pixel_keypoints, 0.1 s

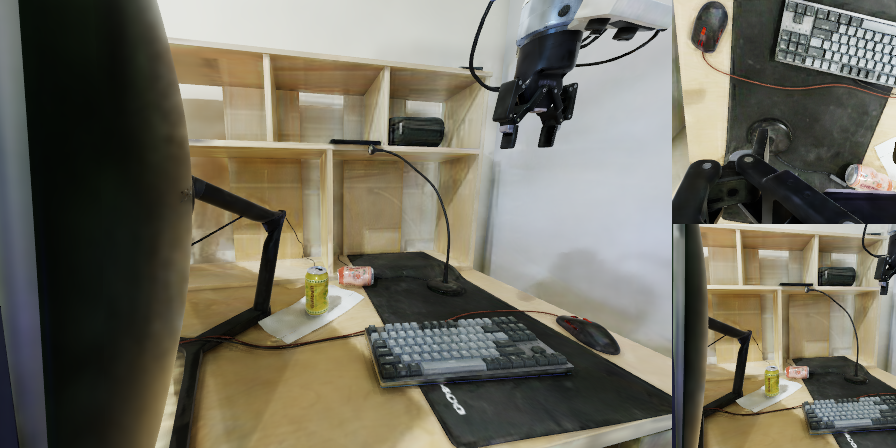R 349 -138 396, 4 96 29, -97 11 -24, 88. Camera 338, 0 -99 -16

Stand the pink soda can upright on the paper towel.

R681295585692397561642398598
